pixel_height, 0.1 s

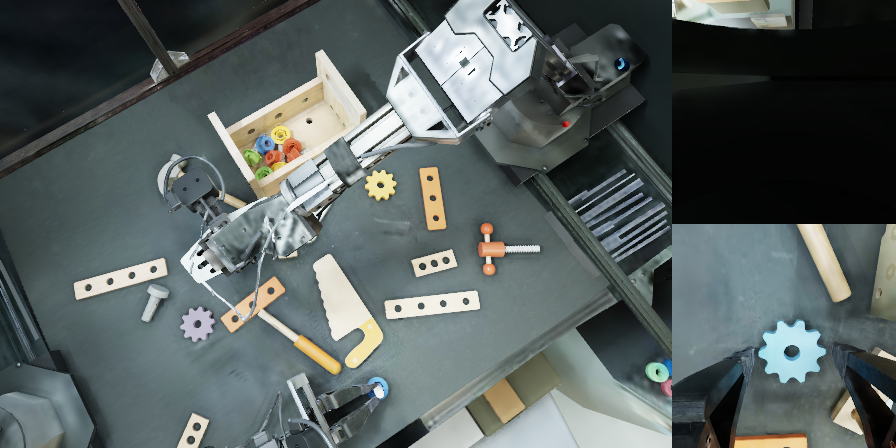R -166 695 141, -21 94 26, 80 1 61, 60. L 51 686 -96, 88 17 44, -44 0 90, 9. Camera 713, -1 97 23, 100 1 0

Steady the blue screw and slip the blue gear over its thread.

R239239015500500500501 L374393027500500500493
